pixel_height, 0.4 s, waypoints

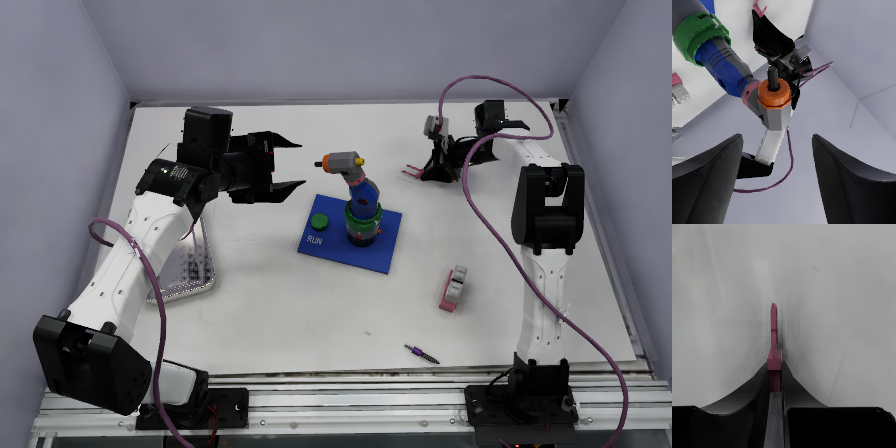R 217 944 679, -83 53 16, 20 2 98, 9. L -71 678 505, 52 63 58, -9 -63 77, 58. Camera 969, 0 87 50, 100 -1 0

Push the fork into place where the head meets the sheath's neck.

R433166083498528492491 L307166273503517480501
